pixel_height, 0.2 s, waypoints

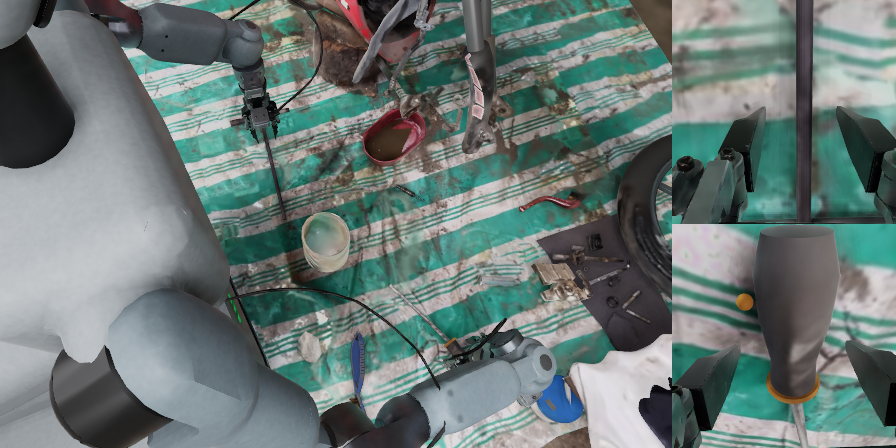R 279 1132 140, -16 97 20, -80 0 -60, 70. L -193 1138 716, 7 97 -25, -97 1 -25, 46. Camera 1150, 0 93 37, 100 0 0

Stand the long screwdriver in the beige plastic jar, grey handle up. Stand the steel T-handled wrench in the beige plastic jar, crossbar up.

R456351018500500500499 L266139012500500500499
